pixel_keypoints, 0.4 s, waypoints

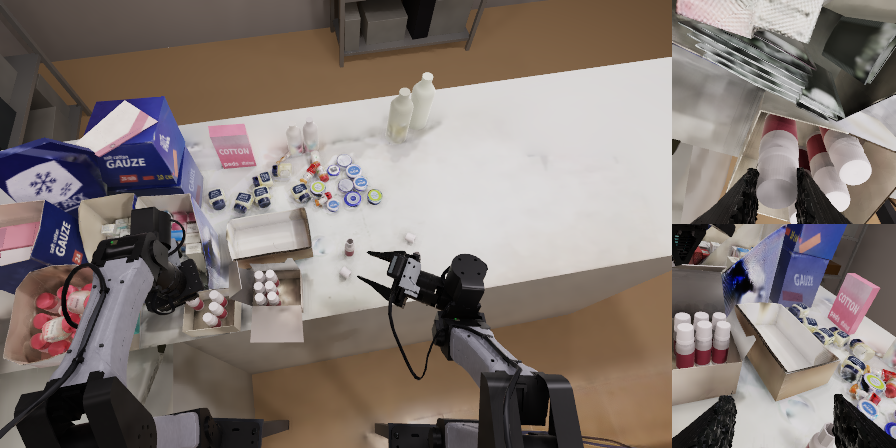R 63 83 758, -90 -31 29, 37 -92 16, 49. L -304 147 790, -2 42 91, 89 -40 20, 21. Camera 878, 0 -44 -90

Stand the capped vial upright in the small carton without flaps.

R591596500525590499539537501 L332586524361606519347615521
